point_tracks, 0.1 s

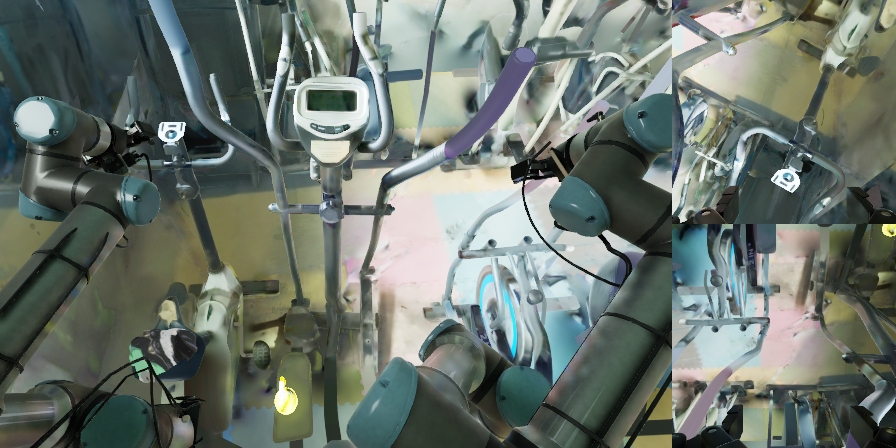R 406 -93 813, -1 11 99, -100 4 -2, 88. L -466 -170 930, -4 -3 100, -86 52 -2, 88. Camera 2043, -1 -56 -83
0: (572.1, 162.1, 0.694)
1: (563.1, 176.7, 0.814)
2: (510.4, 178.9, 0.812)
10: (107.0, 141.5, 0.810)
11: (114.0, 162.6, 0.929)
12: (154.4, 138.7, 0.931)

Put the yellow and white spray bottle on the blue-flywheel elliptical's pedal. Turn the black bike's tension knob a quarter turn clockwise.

10: (134.4, 134.8, 0.915)
11: (139.7, 156.0, 1.035)
12: (168.2, 125.4, 1.033)
